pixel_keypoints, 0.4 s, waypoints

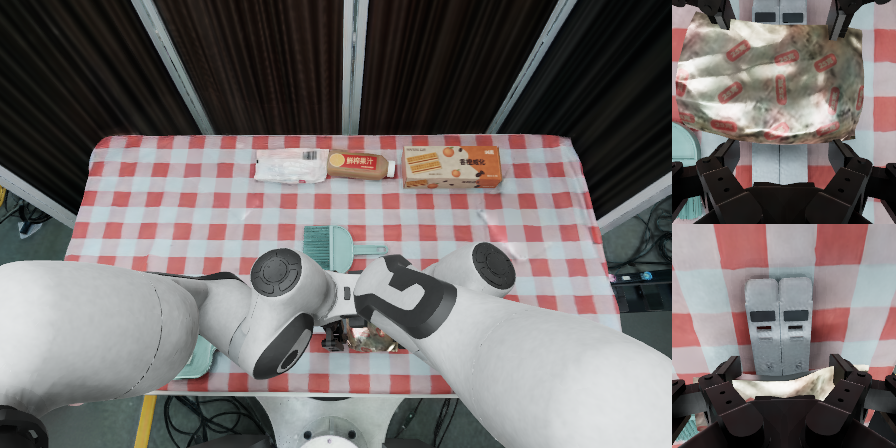R 115 182 840, -29 39 87, 0 91 -41, 78. L 13 184 835, 28 37 89, 0 92 -39, 78. Camera 897, -1 -39 -92

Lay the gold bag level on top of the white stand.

R584622515556602514559679515 L485624524506679520504602522
